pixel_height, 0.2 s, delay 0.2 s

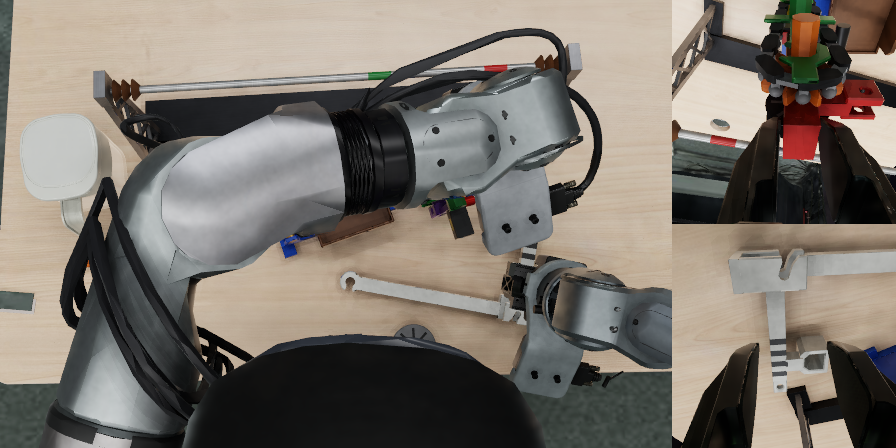R 191 743 78, -2 98 20, -97 -7 21, 36. L 97 590 186, -8 96 25, -95 0 -32, 20. Camera 821, 0 98 18, 100 0 0

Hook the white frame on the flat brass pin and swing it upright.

R532283064499498494501 L454130230500501500480
